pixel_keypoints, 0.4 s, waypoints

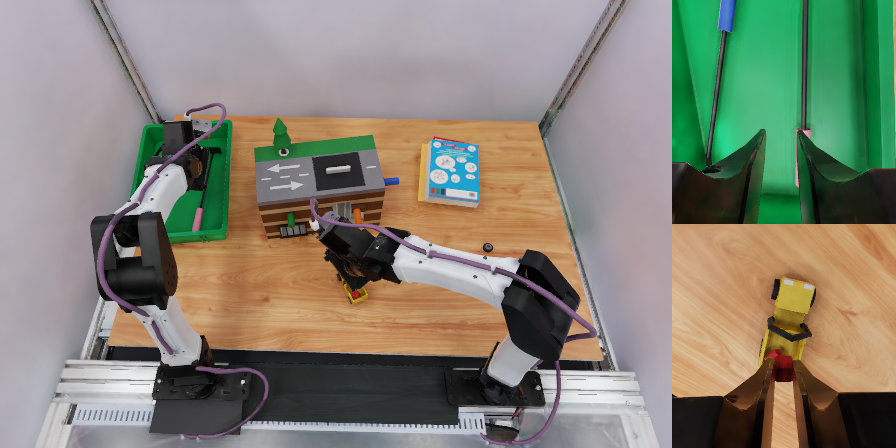R 34 115 940, -26 12 96, 77 -58 28, 15. L -353 -108 1045, -20 -17 97, 96 16 23, 20. Camera 960, 0 -51 -86

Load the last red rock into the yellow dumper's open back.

R540595514517582516525577511 L350440500367437501347432499
